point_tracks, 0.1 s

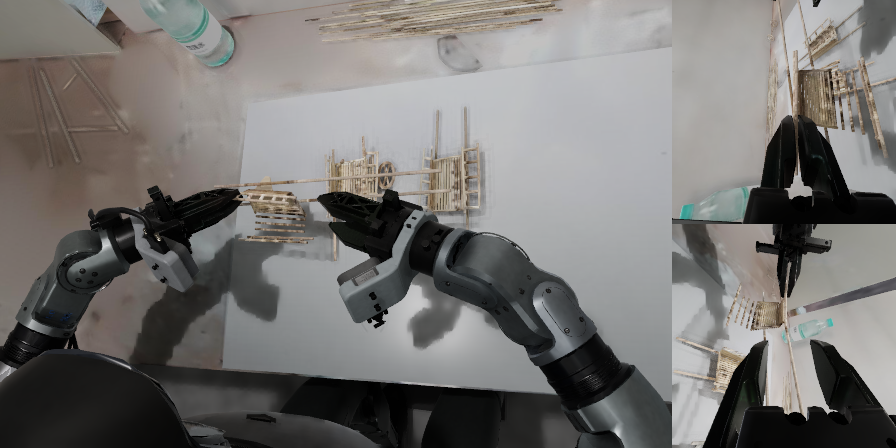R -3 -11 556, -79 -29 54, -25 -65 -72, 36. L -119 -29 614, 90 -39 21, 17 74 66, 4. Camera 685, -30 -18 -94
0: (436.2, 250.2, 0.491)
1: (340.2, 230.7, 0.576)
2: (326.3, 194.6, 0.535)
10: (130.4, 240.6, 0.589)
11: (235.5, 206.6, 0.622)
12: (229.2, 190.6, 0.606)

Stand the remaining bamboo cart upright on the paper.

0: (422.7, 247.1, 0.499)
1: (329.6, 228.3, 0.584)
2: (315.6, 192.6, 0.544)
10: (131.3, 240.5, 0.591)
11: (235.4, 204.7, 0.622)
12: (230.1, 191.4, 0.608)
